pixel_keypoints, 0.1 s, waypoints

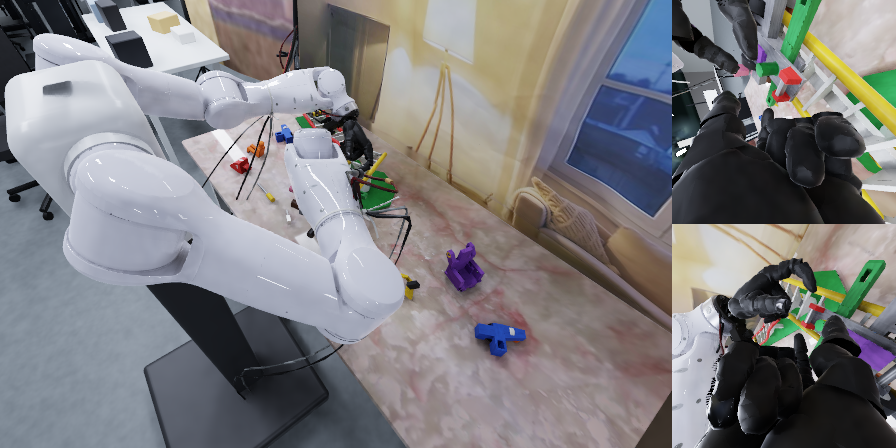R -6 -151 868, 58 40 70, 37 64 -67, 29, tips -16 -131 179, -14 -172 183, -18 -134 104, -4 -136 98, 14 -135 95. L 47 -166 890, -14 73 -67, 63 59 51, 38, tips 3 129 197, 6 178 185, 1 131 108, 14 131 99, 30 132 94. Camera 773, 0 -66 -75

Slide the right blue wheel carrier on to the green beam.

R469376495495406499502422493t501499500i500501500l500500500 L520377500524424502509400497t500500500i500500500
